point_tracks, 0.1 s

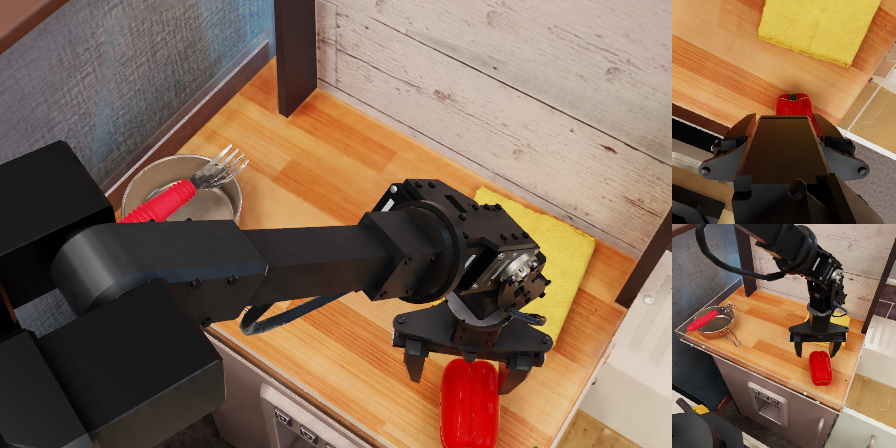R 88 99 584, 0 55 84, 99 13 -8, 52. Camera 614, 0 -54 -84
0: (489.1, 281.2, 0.484)
1: (410.8, 358.5, 0.587)
2: (513.7, 373.0, 0.581)

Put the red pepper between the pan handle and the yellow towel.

0: (499.3, 289.2, 0.486)
1: (420.5, 363.7, 0.590)
2: (524.5, 377.4, 0.584)
